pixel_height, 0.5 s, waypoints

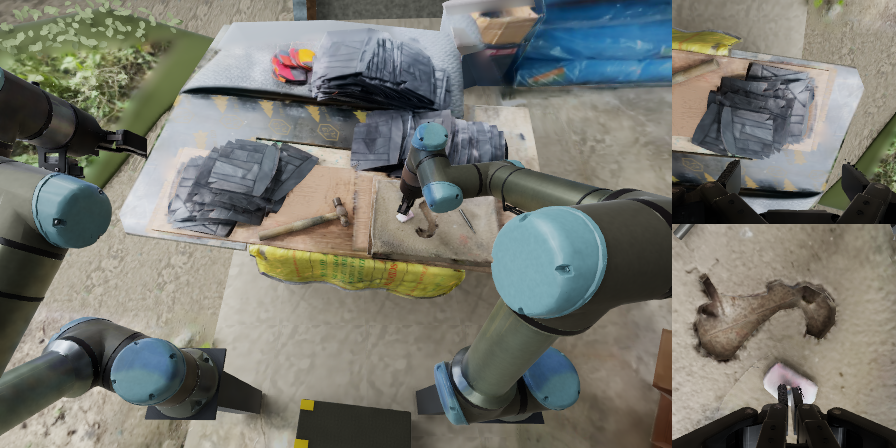R 220 879 558, 0 100 0, -47 0 -88, 6. L -409 523 462, 0 88 47, -100 0 1, 88. Camera 935, 1 86 50, 100 -2 0

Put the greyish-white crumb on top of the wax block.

R405211055500500500511
